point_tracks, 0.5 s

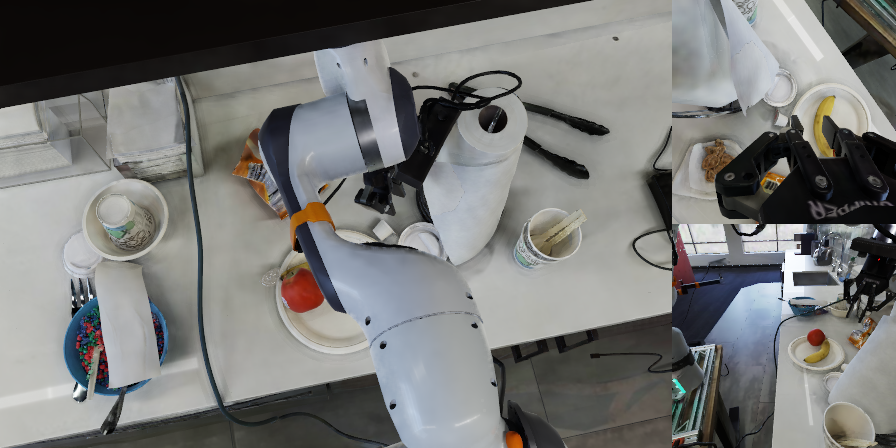R 89 -38 1037, 25 53 81, -46 80 -38, 33. Camera 1199, 0 -30 -95
0: (377.9, 151.8, 0.939)
1: (400.7, 186.3, 1.047)
2: (385.9, 213.3, 1.026)

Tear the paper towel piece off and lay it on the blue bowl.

0: (395.3, 116.9, 0.956)
1: (416.8, 153.9, 1.063)
2: (403.2, 180.5, 1.042)
